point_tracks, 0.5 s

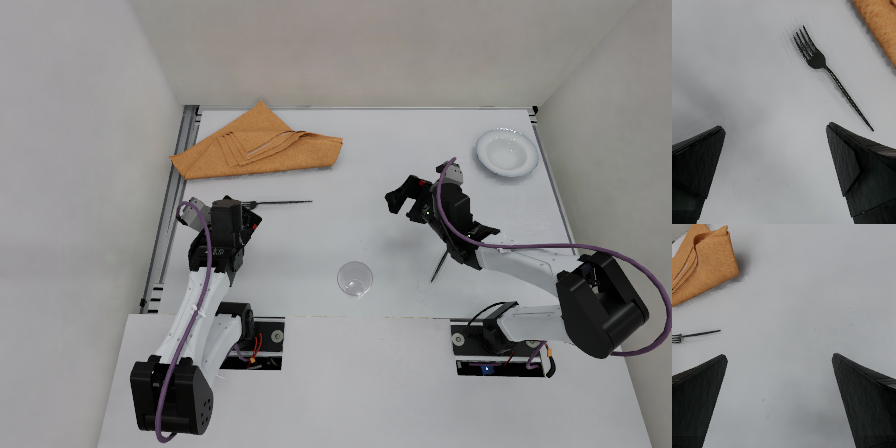R 174 -64 943, -31 -58 75, 85 17 49, 94. L -251 18 946, -32 -30 90, 59 -80 -5, 95. Camera 929, -2 -46 -89
0: (428.4, 226.6, 0.853)
1: (386.9, 194.1, 0.915)
2: (421.4, 203.5, 0.972)
10: (241.5, 248.0, 0.838)
11: (250.3, 213.1, 0.943)
12: (224.1, 249.3, 0.949)

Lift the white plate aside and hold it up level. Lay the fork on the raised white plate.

0: (445.2, 226.2, 0.866)
1: (409.7, 188.6, 0.925)
2: (436.1, 203.8, 0.983)
10: (232.1, 244.5, 0.846)
11: (256.1, 212.3, 0.948)
12: (222.2, 234.7, 0.963)
